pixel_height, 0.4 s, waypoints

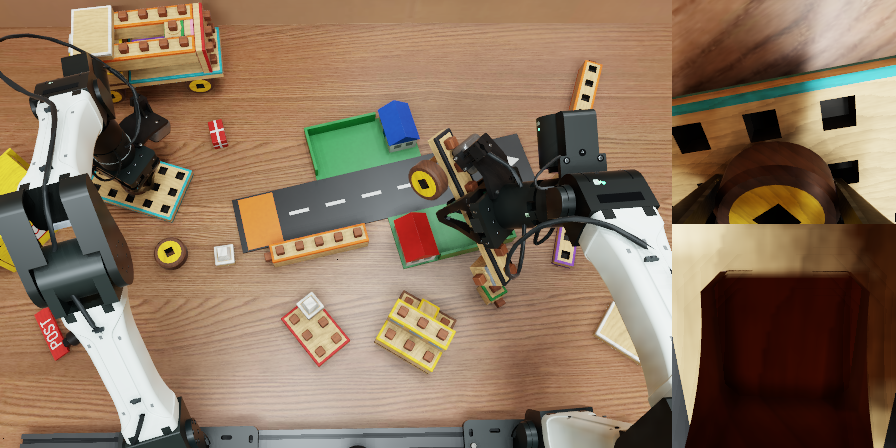R 159 719 278, -64 73 22, 64 36 68, 27. L -333 868 395, 0 100 1, 87 0 -49, 51. Camera 899, 0 94 34, 100 0 0

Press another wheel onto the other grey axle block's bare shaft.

R450211180500500500473 L132177037500500500460
